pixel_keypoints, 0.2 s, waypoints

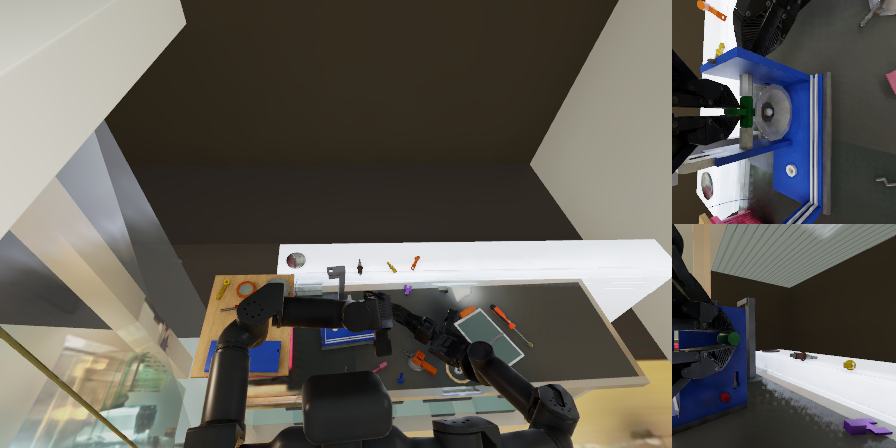R 195 301 1181, -80 -44 40, -2 69 73, 16. L 104 281 1155, -10 15 98, -99 9 -11, 8. Camera 1179, 2 -68 -73

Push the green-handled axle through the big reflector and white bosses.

R585656498555622494553633502 L537626501524621500536620501
